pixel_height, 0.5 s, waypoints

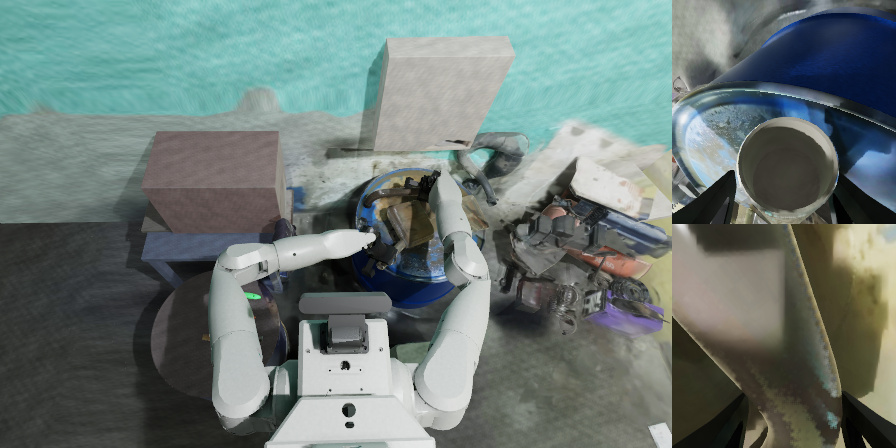R 413 1362 936, -8 94 34, 25 -31 92, 55. L 233 1318 600, 48 88 1, -74 40 55, 55. Camera 1438, 2 87 50, 100 -2 0

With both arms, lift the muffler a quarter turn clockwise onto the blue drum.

R423192082499501500514 L388259120500500502514
